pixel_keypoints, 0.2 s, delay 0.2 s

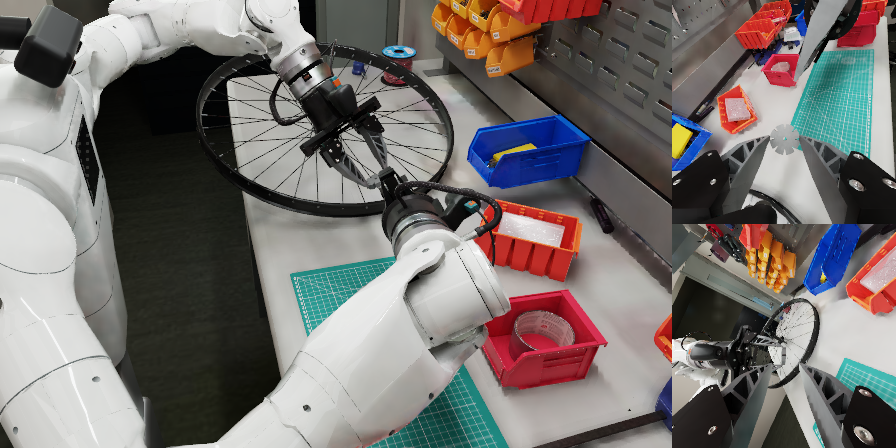R 88 -37 825, -5 -38 92, 49 80 36, 32. L 57 -80 915, 55 83 11, -78 56 -30, 37. Camera 653, 0 -80 -60

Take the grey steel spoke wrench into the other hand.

R575502519553433516567472515 L497327491537425494547415483
